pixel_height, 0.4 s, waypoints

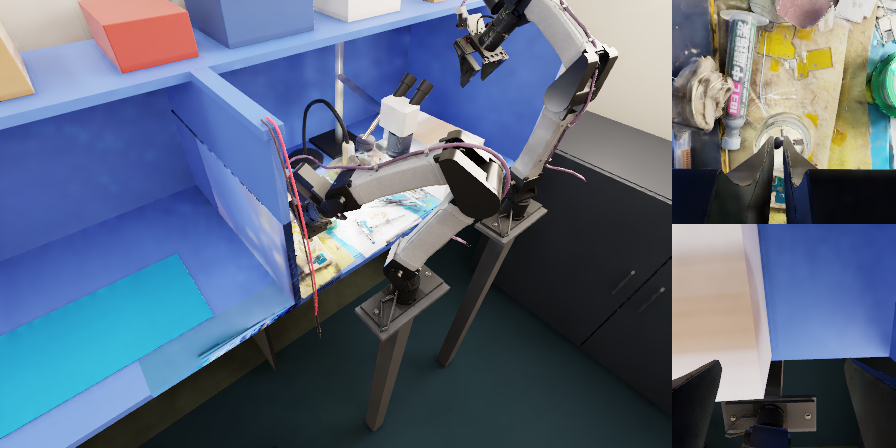R 395 406 1018, -30 86 40, 81 1 59, 87. L -81 649 631, -42 74 52, 79 1 61, 6. Camera 713, 0 70 72, 100 0 0

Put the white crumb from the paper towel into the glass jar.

R473078307500500500500 L305234061500500498494
